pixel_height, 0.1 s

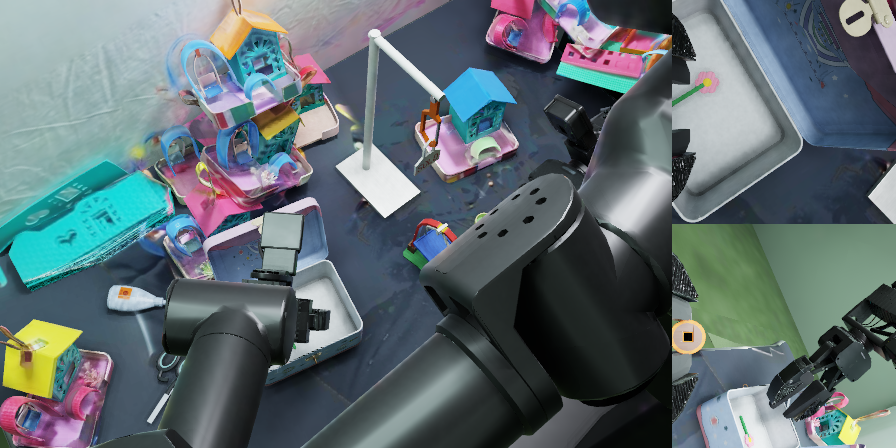R 208 913 429, -75 24 -61, -47 45 76, 23. L -61 988 372, 7 93 37, 99 -3 -11, 33. Camera 1084, 0 89 46, 100 0 0

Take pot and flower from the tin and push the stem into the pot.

R488256173506498502489 L289316088494497503501
